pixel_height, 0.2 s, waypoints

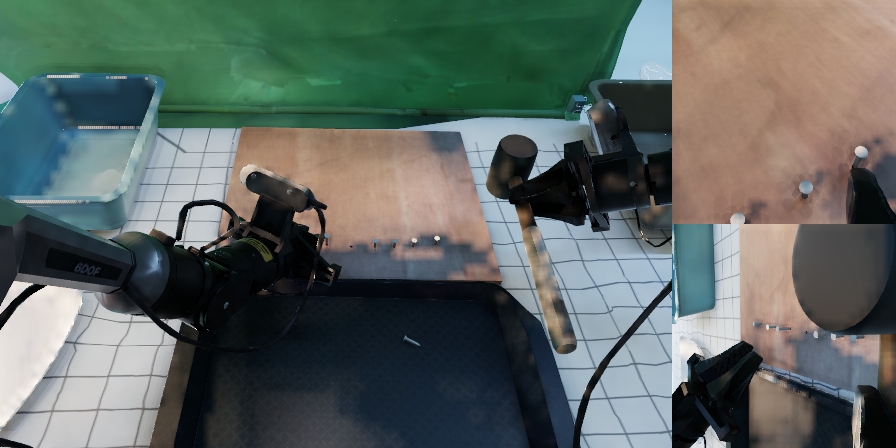R 244 408 418, -79 54 29, 57 82 0, 19. L -21 467 402, 41 53 74, 87 2 -50, 15. Camera 531, 2 74 67, 100 -3 0

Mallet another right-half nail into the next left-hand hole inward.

R526199123500500500481 L310237067500501500499
